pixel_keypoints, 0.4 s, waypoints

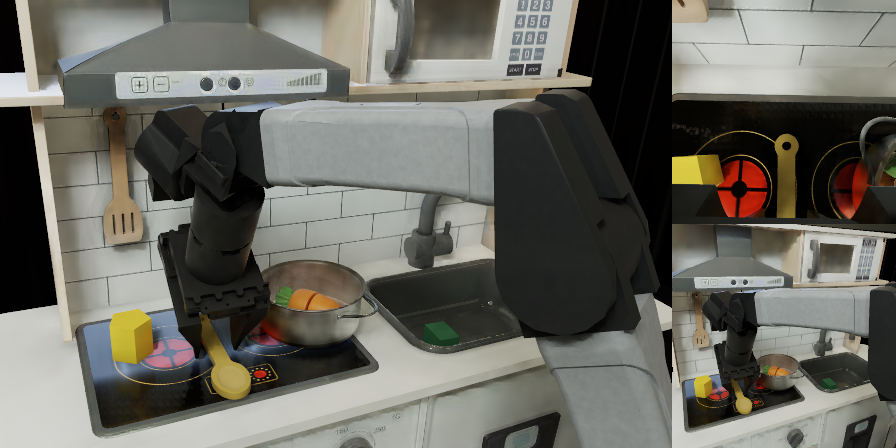R -122 122 649, -26 60 76, 90 -13 41, 37. Camera 378, 5 -93 -38

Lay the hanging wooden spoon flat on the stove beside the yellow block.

R405546442358658451416640452
